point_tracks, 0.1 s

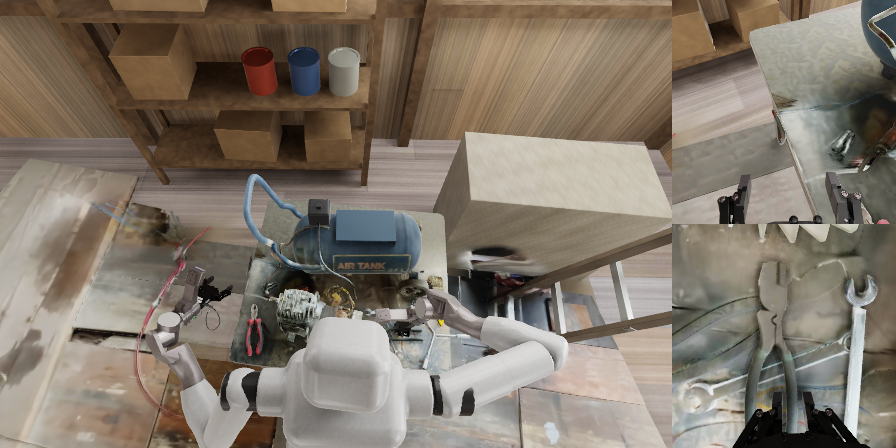R 226 383 1344, -27 49 83, -1 -86 50, 18. L -405 210 1280, 34 -35 87, 91 36 -20, 70. Camera 1370, -1 -51 -86
0: (411.7, 319.2, 1.244)
1: (397.8, 333.3, 1.334)
2: (396.8, 322.9, 1.354)
10: (197.6, 302.4, 1.176)
11: (231.4, 289.0, 1.271)
12: (209.7, 278.8, 1.290)

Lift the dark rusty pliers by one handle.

0: (411.5, 319.5, 1.248)
1: (397.6, 333.5, 1.338)
2: (396.7, 323.3, 1.357)
